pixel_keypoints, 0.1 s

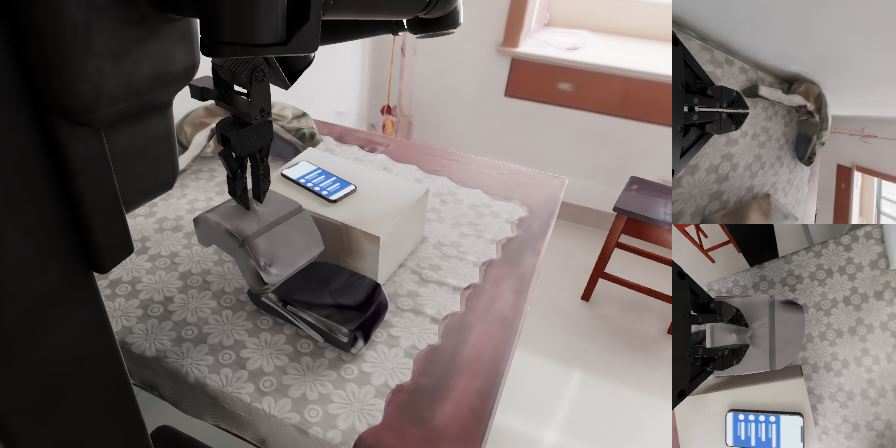R -156 -46 981, -1 80 60, 69 -42 59, 26. L -416 -150 1207, 25 7 96, 94 21 -26, 3. Camera 749, 1 -81 -59

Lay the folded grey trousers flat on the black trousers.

R428384483429477491436469476 L283385500323404499312400501
